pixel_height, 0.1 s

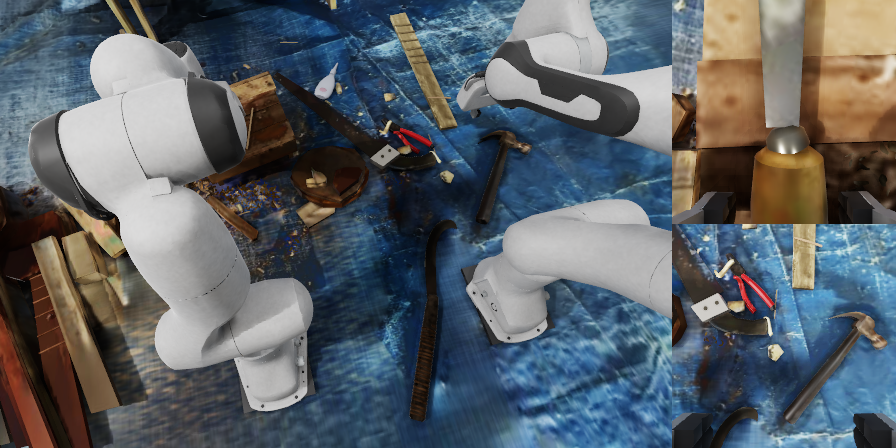R 354 653 566, 1 100 1, 97 -2 26, 78. L -336 811 618, -2 100 6, 91 0 41, 57. Camera 970, 0 92 40, 100 0 0

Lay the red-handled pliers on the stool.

R495108316500500500501 L212133161500500500499
